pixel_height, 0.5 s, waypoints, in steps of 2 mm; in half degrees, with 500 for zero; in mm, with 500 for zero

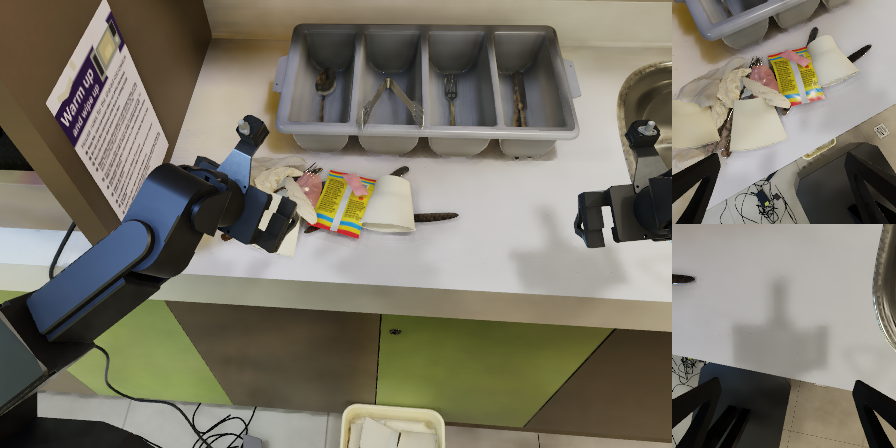R 344 607 405, -4 91 41, 100 1 9, 99. L -123 585 432, 34 78 52, 84 -1 -54, 99. Camera 1650, -3 83 56, 100 4 0

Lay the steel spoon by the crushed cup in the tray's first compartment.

done
